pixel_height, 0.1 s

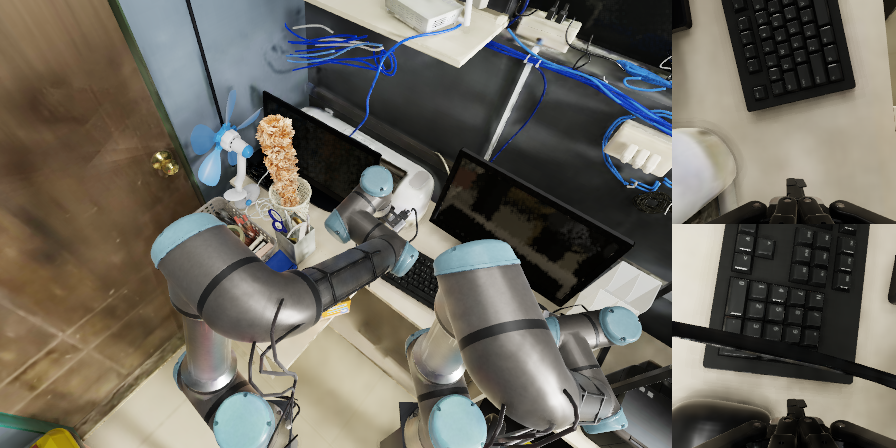R 603 1029 326, 5 98 21, 44 -21 87, 0. L 144 954 642, 12 97 22, -72 23 -65, 0. Camera 1086, 2 82 57, 100 -2 0

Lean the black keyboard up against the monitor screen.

R546340058500500500500 L388248061488489491499
